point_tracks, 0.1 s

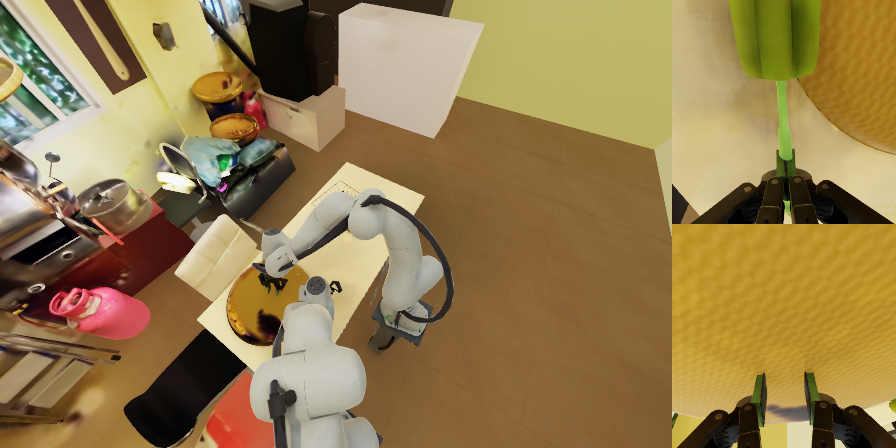R -302 323 1147, -12 85 51, 96 22 -14, 38. L -59 367 1143, 3 45 89, -72 -61 33, 3. Camera 1184, 0 -57 -82
0: (272.9, 272.6, 1.086)
1: (267.5, 289.7, 1.151)
2: (278.8, 292.9, 1.143)
10: (321.6, 296.2, 1.035)
11: (322.0, 299.0, 1.146)
12: (325.3, 302.4, 1.139)

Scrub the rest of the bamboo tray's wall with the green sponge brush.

0: (277.6, 274.7, 1.103)
1: (272.7, 291.4, 1.170)
2: (283.7, 294.3, 1.161)
10: (322.4, 287.8, 1.055)
11: (322.8, 290.4, 1.167)
12: (325.9, 293.2, 1.161)
